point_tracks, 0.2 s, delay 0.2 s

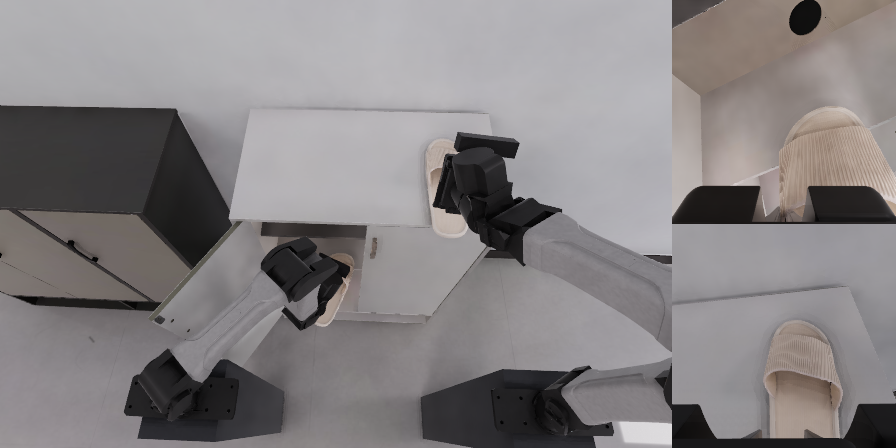R 222 -63 759, 2 -48 88, 99 11 3, 36. L -53 167 1164, 10 -41 90, 90 43 10, 4. Camera 736, -1 -46 -89
0: (465.4, 221.0, 0.654)
1: (434.9, 190.5, 0.758)
2: (462.9, 193.7, 0.760)
10: (312.1, 303.3, 1.056)
11: (321.9, 281.1, 1.166)
12: (314.7, 277.8, 1.163)

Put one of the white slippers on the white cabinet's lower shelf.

0: (454.0, 222.3, 0.674)
1: (426.6, 191.0, 0.777)
2: (454.5, 194.9, 0.779)
10: (321.1, 296.0, 1.116)
11: (326.6, 271.9, 1.221)
12: (320.5, 270.1, 1.218)
